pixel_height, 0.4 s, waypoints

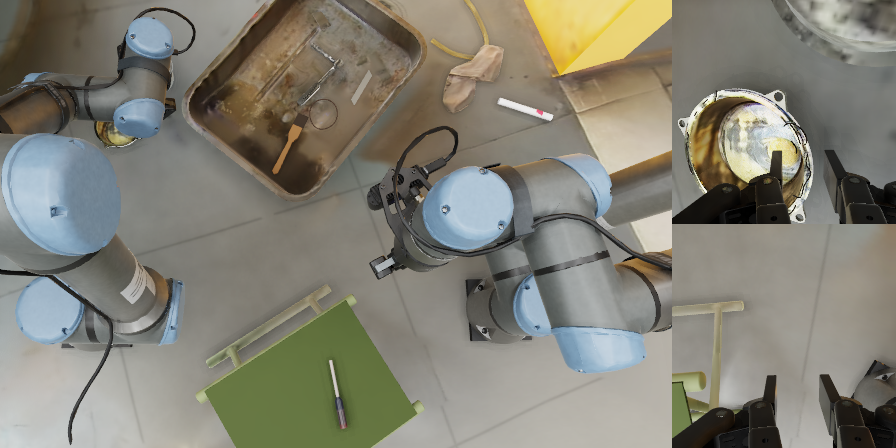R 167 734 124, 0 100 0, 88 0 48, 31. L -355 1031 478, -34 94 -6, 92 34 18, 30. Camera 1063, 8 97 23, 100 -9 0

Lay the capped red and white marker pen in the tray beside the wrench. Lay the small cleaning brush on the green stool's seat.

R435200282500481500501 L144106113500506496501
